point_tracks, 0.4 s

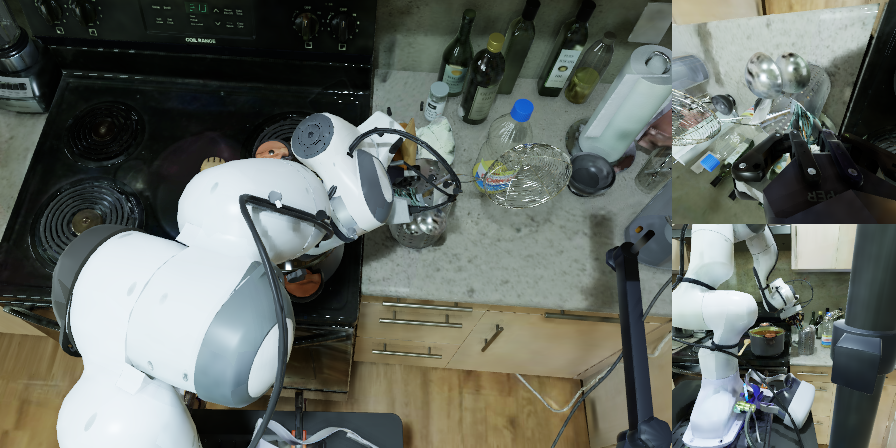R 123 -70 1099, 46 16 87, -89 9 45, 24. Camera 1098, 0 -45 -89
0: (375.6, 172.5, 0.994)
1: (411.6, 186.0, 1.090)
2: (390.1, 188.6, 1.109)

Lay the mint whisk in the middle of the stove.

0: (363.0, 149.0, 0.935)
1: (395.7, 166.7, 1.036)
2: (385.3, 168.0, 1.045)
